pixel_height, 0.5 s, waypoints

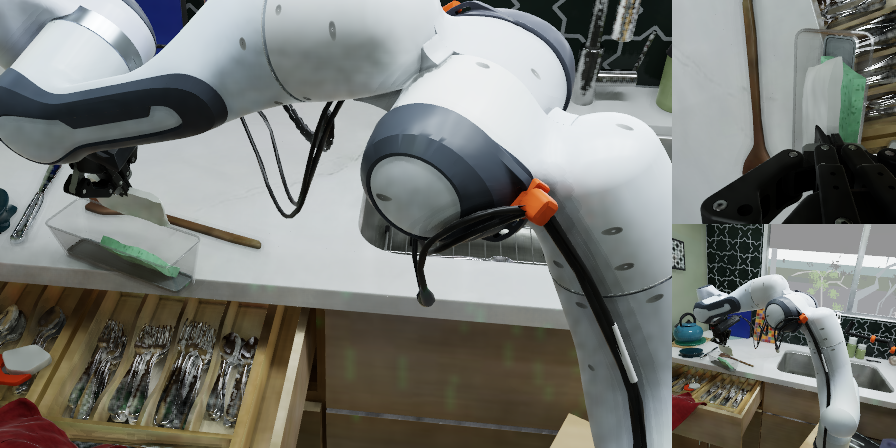R -268 611 869, 16 94 29, -43 34 -84, 3. Camera 1002, 0 61 80, 100 0 0

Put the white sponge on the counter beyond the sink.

R223139380527461501497
